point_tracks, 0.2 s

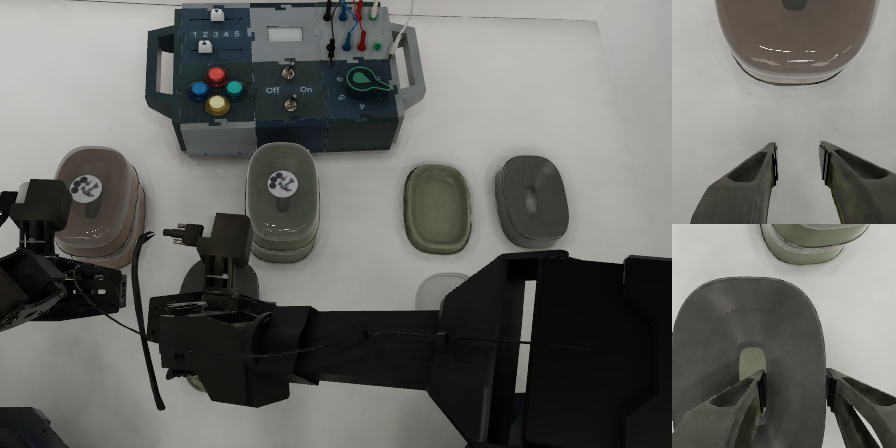R -110 110 680, 6 7 100, 99 8 -6, 38. L -306 77 693, -9 8 99, 100 2 9, 26. Camera 767, 8 -39 -92
0: (213.3, 330.1, 0.560)
1: (216.5, 316.7, 0.682)
2: (265.4, 321.4, 0.678)
10: (35.4, 293.3, 0.574)
11: (98.1, 289.5, 0.695)
12: (57.6, 289.1, 0.691)

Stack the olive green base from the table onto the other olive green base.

0: (243.2, 283.9, 0.529)
1: (257.5, 279.2, 0.651)
2: (295.1, 296.2, 0.642)
10: (43.5, 292.3, 0.569)
11: (105.0, 288.7, 0.690)
12: (65.1, 288.1, 0.686)
